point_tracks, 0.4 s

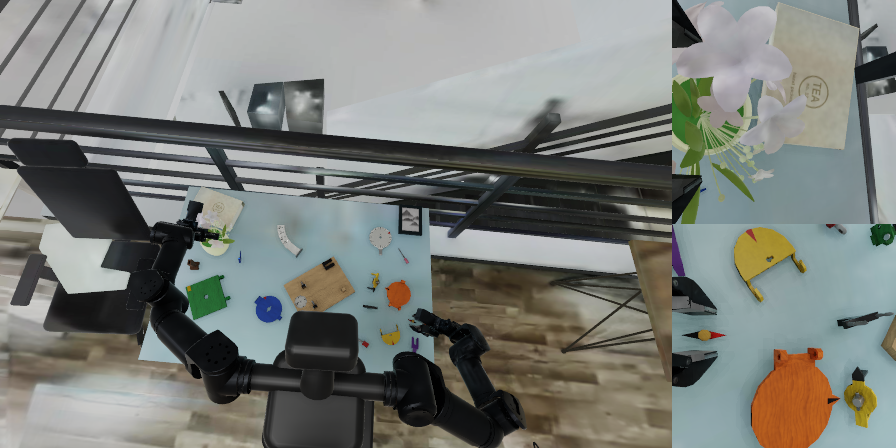R 336 417 1350, -48 14 87, 39 -85 35, 35. L -560 41 1378, 6 3 100, 98 21 -6, 106. Camera 1427, 2 -37 -93
0: (436.2, 326.2, 1.246)
1: (413.1, 328.3, 1.341)
2: (417.0, 316.0, 1.360)
10: (193.0, 233.4, 1.259)
11: (220.8, 236.5, 1.374)
12: (193.3, 230.4, 1.382)

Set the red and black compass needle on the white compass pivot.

0: (434.6, 325.3, 1.252)
1: (412.9, 323.5, 1.353)
2: (414.3, 319.0, 1.360)
10: (192.9, 233.6, 1.259)
11: (220.8, 236.7, 1.374)
12: (193.1, 230.5, 1.382)
